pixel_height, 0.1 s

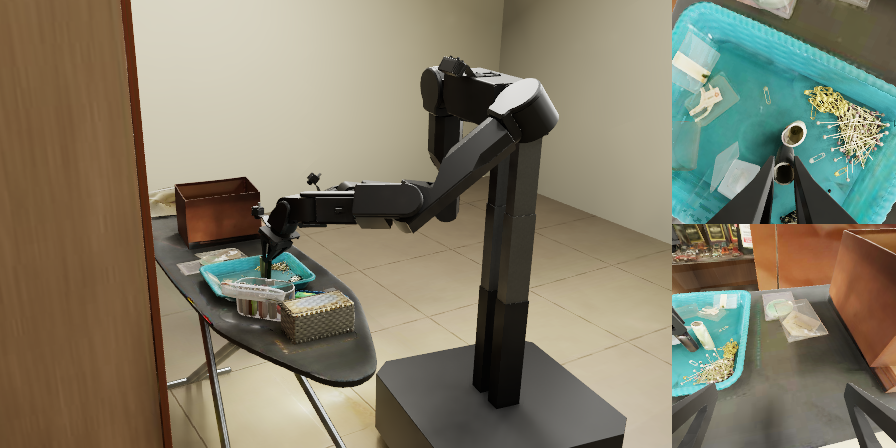R -113 716 2008, -88 36 -30, -32 2 95, 99. L -181 756 1809, -40 90 17, 60 12 79, 15. Camera 823, 0 34 94, 100 0 0

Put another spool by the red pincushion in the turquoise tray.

L267258069499498500495
